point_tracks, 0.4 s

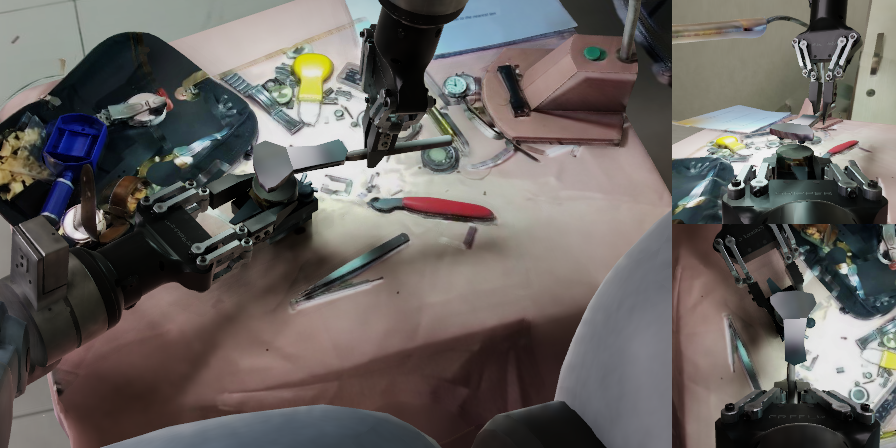R 30 -59 1012, -17 62 76, -22 -78 59, 9. L -55 -27 1021, 75 -42 51, 65 63 -43, 40. Camera 848, 2 -59 -80
0: (401.9, 52.0, 0.920)
1: (375.4, 168.1, 1.003)
2: (367.4, 142.5, 1.020)
10: (156.8, 253.4, 0.960)
11: (293.9, 214.1, 1.008)
12: (250.6, 171.5, 1.034)

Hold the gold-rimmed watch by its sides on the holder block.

0: (451.3, 70.9, 0.910)
1: (419.8, 182.5, 0.996)
2: (413.7, 164.6, 1.007)
10: (156.8, 253.3, 0.960)
11: (299.1, 219.0, 1.005)
12: (245.7, 166.6, 1.037)
